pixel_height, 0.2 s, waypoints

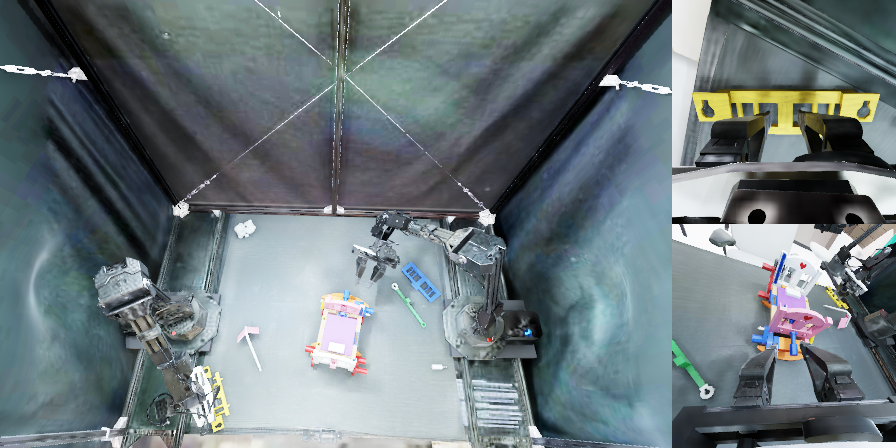R 112 1089 366, -35 48 -80, -91 -38 17, 31. L -337 1194 47, 1 100 -1, -40 1 92, 27. Camera 1215, 2 88 47, 100 -2 0

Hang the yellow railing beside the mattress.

R363284126500500500501 L214397014500500501499
